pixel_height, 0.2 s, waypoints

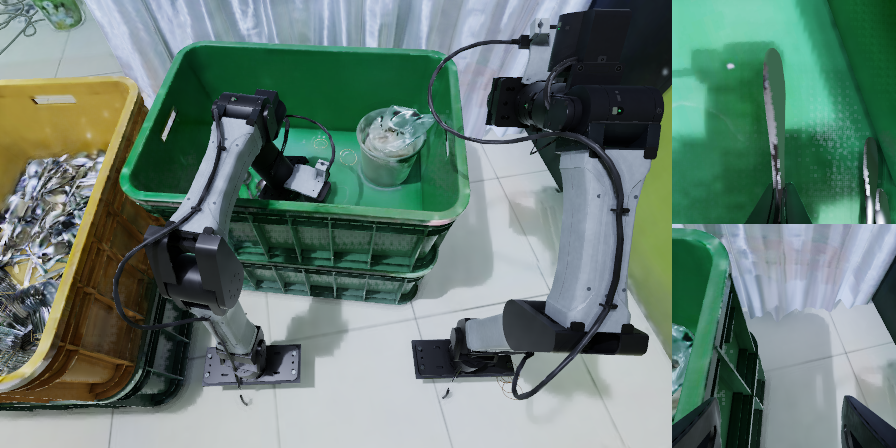R 273 419 459, 4 62 78, 100 0 -5, 59. L -75 621 392, 42 90 -10, -39 8 -92, 4. Camera 941, -2 87 48, 100 2 0

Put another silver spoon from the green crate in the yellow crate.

R510100521500499501501 L304187365519500498496
